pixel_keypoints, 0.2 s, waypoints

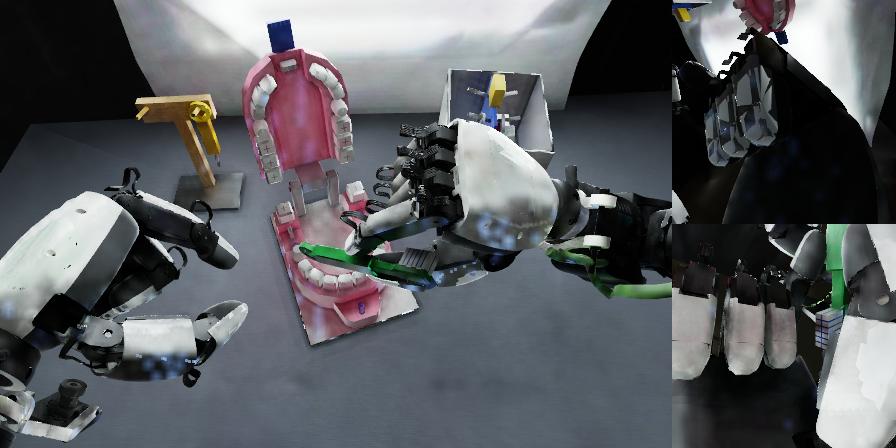R 27 29 357, -75 66 9, 59 59 56, 14, tips 39 92 67, 40 53 73, 25 72 4, 39 72 -9, 54 69 -26. L -82 46 320, 95 -10 30, -22 -89 39, 26, tips 31 -95 69, 31 -45 69, 17 -69 6, 32 -69 -7, 46 -70 -20. Camera 485, -5 -59 -81

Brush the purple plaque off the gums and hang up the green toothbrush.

R649411498527528476539552450 L214629500390553497398630503t500500500i500500500
